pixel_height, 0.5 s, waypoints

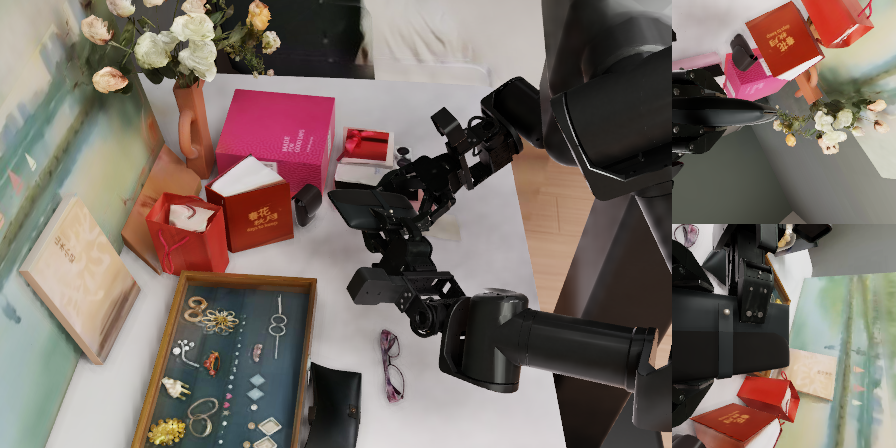R 86 849 836, -83 37 -41, -44 0 90, 82. L 63 825 797, -44 0 90, 42 -89 20, 25. Camera 1035, 0 72 69, 100 0 0

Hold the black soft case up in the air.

R387214186500500500521 L375222209500500500475
